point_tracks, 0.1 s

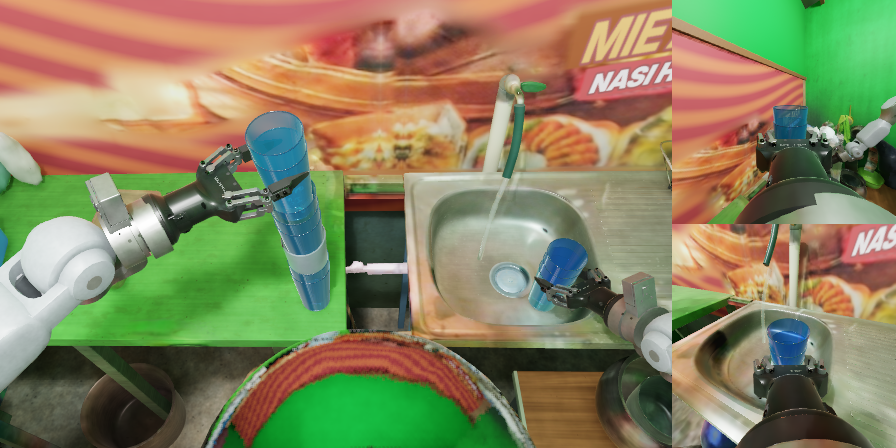R 441 99 1058, -27 -30 92, 93 -33 17, 72. L -62 -88 691, 84 -45 29, 54 68 -50, 69. Camera 936, -6 -58 -82
0: (595.5, 297.4, 0.948)
1: (533.1, 280.3, 1.050)
2: (571.6, 264.5, 1.066)
10: (206.9, 197.3, 0.656)
11: (306.5, 179.3, 0.669)
12: (273.2, 137.9, 0.714)

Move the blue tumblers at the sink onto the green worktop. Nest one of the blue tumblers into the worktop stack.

0: (599.4, 291.0, 0.929)
1: (539.0, 272.4, 1.032)
2: (570.9, 259.4, 1.045)
10: (197.8, 180.0, 0.628)
11: (298.8, 157.4, 0.645)
12: (269.8, 122.1, 0.682)
